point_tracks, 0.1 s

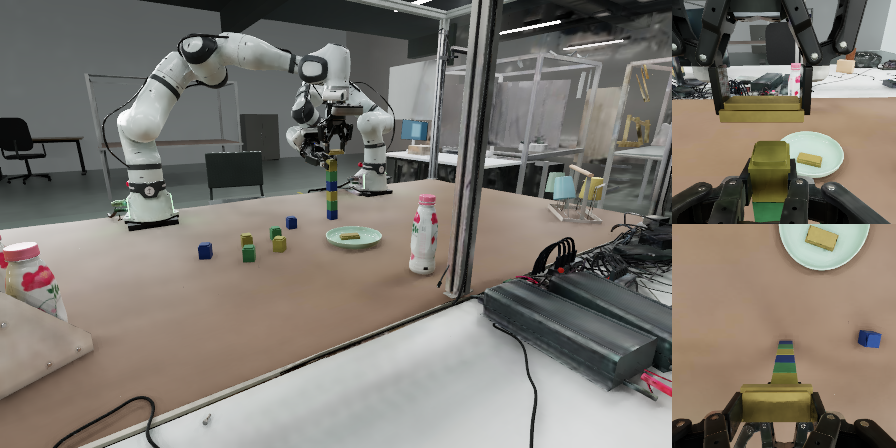R -4 -273 1297, -2 94 35, -84 17 -51, 63. L -19 -222 1328, 50 51 -70, -85 15 -50, 32. Camera 386, 0 -96 -29
0: (335.6, 117.4, 1.256)
1: (344.1, 150.3, 1.319)
2: (325.3, 151.6, 1.276)
10: (316.5, 154.4, 1.412)
11: (325.1, 166.5, 1.315)
12: (336.8, 165.6, 1.341)

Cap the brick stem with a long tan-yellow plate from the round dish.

0: (332.5, 119.7, 1.264)
1: (336.2, 152.6, 1.316)
2: (326.5, 153.2, 1.294)
10: (316.6, 155.0, 1.413)
11: (328.9, 167.0, 1.325)
12: (333.4, 166.7, 1.335)
